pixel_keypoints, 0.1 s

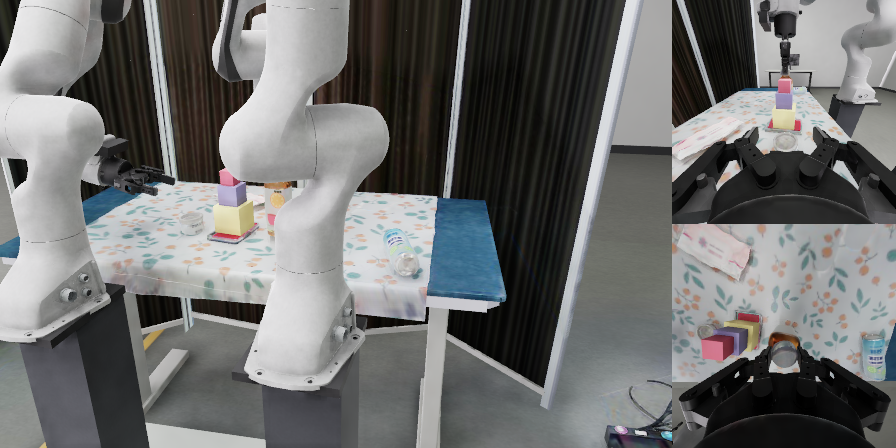R -141 -144 1256, 1 93 36, 98 6 -18, 39. L -439 -96 1338, 96 27 -9, -19 36 -91, 85. Camera 519, 0 -93 -37

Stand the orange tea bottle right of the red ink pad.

R438335501437411499445411505 L286425500318454497340434503
